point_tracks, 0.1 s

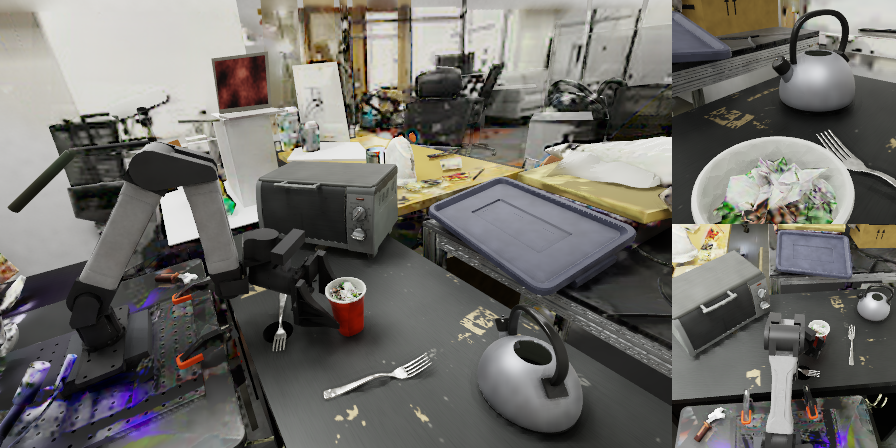R 9 175 649, 93 19 -30, -36 45 -82, 73. Camera 475, -10 -90 -43
0: (287.4, 296.1, 0.685)
1: (348.1, 296.8, 0.687)
2: (332.0, 328.0, 0.611)

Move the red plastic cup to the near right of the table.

0: (290.5, 297.2, 0.686)
1: (351.0, 298.0, 0.692)
2: (336.3, 328.4, 0.614)
